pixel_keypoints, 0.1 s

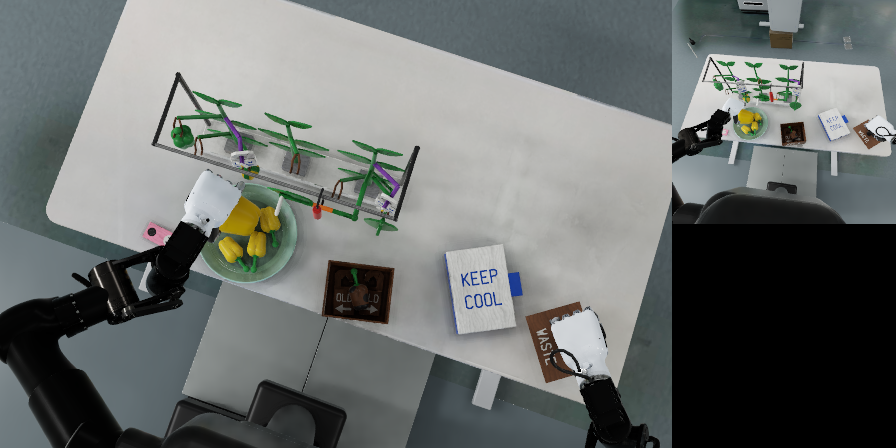R 434 222 1464, -4 14 99, -28 -95 13, 23, tips -26 117 185, -32 166 206, -38 125 157, -59 130 148, -79 136 140. L -207 -27 1480, 8 16 98, 42 -90 12, 88, tips 8 91 194, 5 209 194, 23 127 151, 45 133 146, 66 138 140. Camera 1560, 0 -13 -99

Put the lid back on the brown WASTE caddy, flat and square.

R736666494715678495710658494t500500500i500501500 L378460500405439500379519500t500500500i500500500
